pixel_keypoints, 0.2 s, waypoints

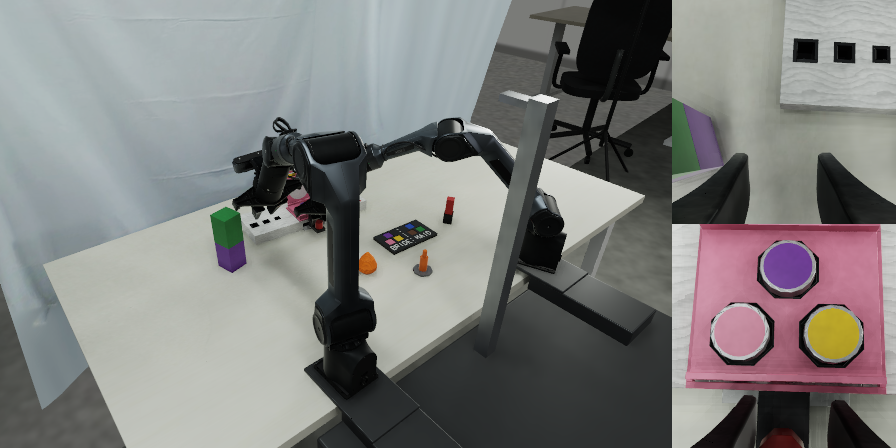R -48 -15 1287, -26 51 82, 86 -26 43, 32. L -170 -32 1129, -28 51 82, 82 -32 47, 31. Camera 722, 0 -84 -54

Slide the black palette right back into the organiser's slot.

R498449476477493476497484479 L436435500436476498419483501
